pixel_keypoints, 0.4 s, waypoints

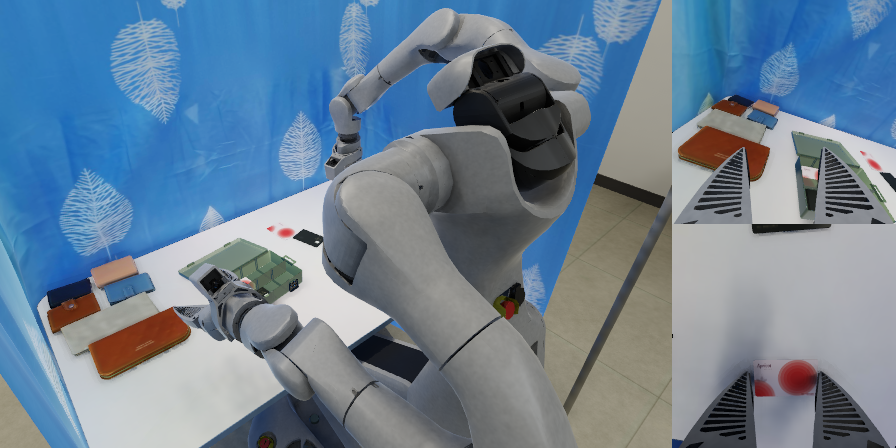R 50 -58 1399, 7 77 63, -80 -34 50, 86. L -265 133 864, -59 -7 81, 65 -64 42, 94. Camera 756, 0 -83 -56

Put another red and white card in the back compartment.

R514424499528480502503465497 L389621500388569502341635499
